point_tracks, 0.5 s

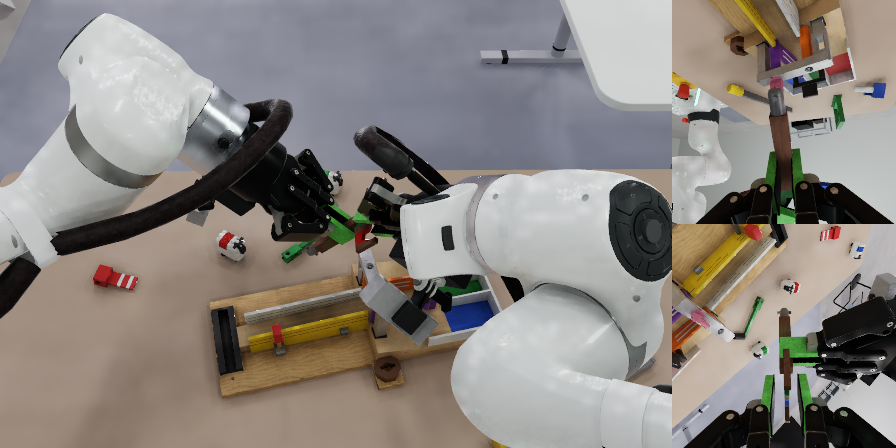R 44 -5 744, -49 -3 87, -73 -52 -43, 24. L 7 4 780, 73 52 44, 15 -75 64, 14. Camera 836, 0 -62 -79
0: (440.9, 222.8, 0.640)
1: (388.1, 229.8, 0.754)
2: (360.6, 209.4, 0.734)
10: (263.8, 172.1, 0.727)
11: (344.0, 216.8, 0.791)
12: (339.9, 238.5, 0.769)

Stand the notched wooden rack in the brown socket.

0: (432.2, 220.3, 0.652)
1: (381.1, 226.9, 0.765)
2: (355.2, 207.8, 0.747)
10: (263.9, 172.1, 0.727)
11: (343.2, 221.2, 0.786)
12: (340.8, 233.9, 0.773)
